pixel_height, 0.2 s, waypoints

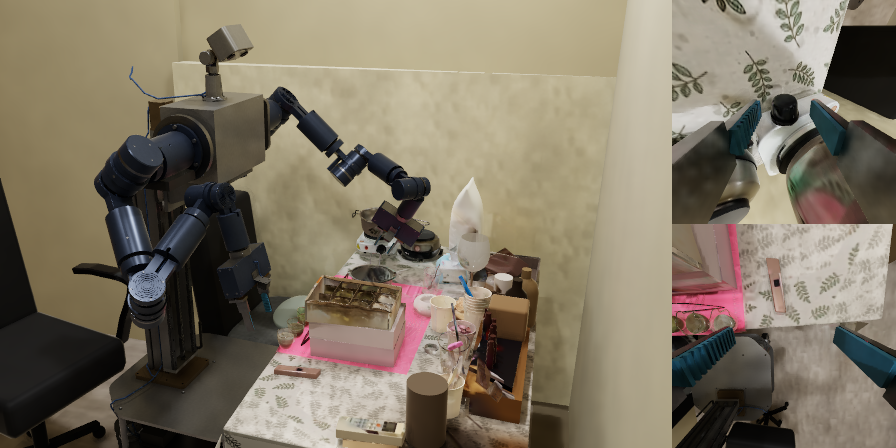R -184 747 1404, 24 97 -8, -34 1 -94, 92. L 162 843 2091, -35 83 44, -83 -49 28, 47. Camera 900, 0 34 94, 100 0 0

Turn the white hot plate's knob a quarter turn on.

R259316153 L382249043501500502499
